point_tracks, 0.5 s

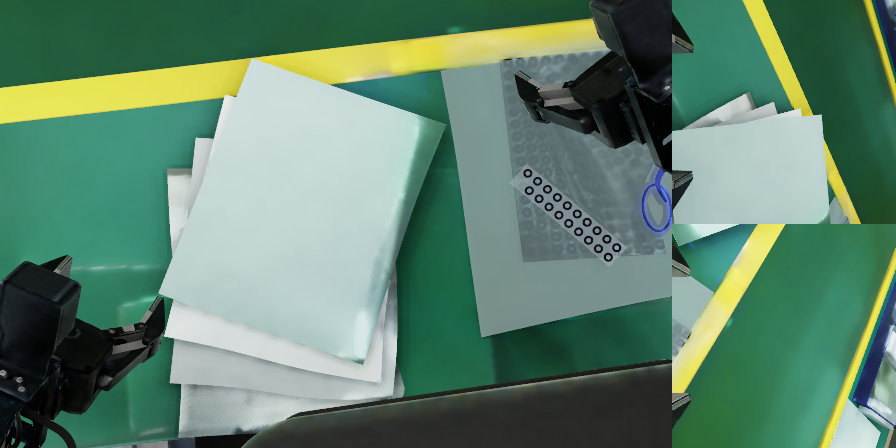R 210 -159 784, -38 -49 79, 80 -60 1, 83. L -202 57 757, 25 -53 81, 91 41 -2, 84. Camera 896, 0 -17 -99
0: (645.2, 102.2, 0.689)
1: (515.8, 87.8, 0.783)
2: (603.5, 21.4, 0.784)
10: (41.1, 377.3, 0.660)
11: (164.9, 311.0, 0.756)
12: (60.8, 264.1, 0.758)

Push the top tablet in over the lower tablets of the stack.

0: (626.7, 135.3, 0.656)
1: (507.8, 143.6, 0.757)
2: (544.8, 82.8, 0.758)
10: (-2.9, 325.6, 0.634)
11: (120.7, 291.6, 0.738)
12: (69.0, 239.8, 0.739)
